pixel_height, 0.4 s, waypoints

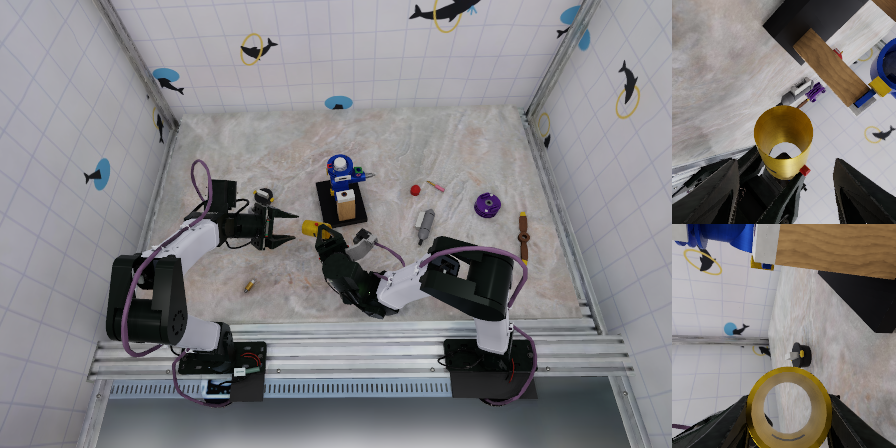R -64 835 445, -36 21 91, 21 97 -14, 39. L -144 826 460, 83 50 24, 16 -62 76, 50. Camera 945, -4 87 49, 100 4 0

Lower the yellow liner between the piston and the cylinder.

R346232128498492456489 L284224142564525505499
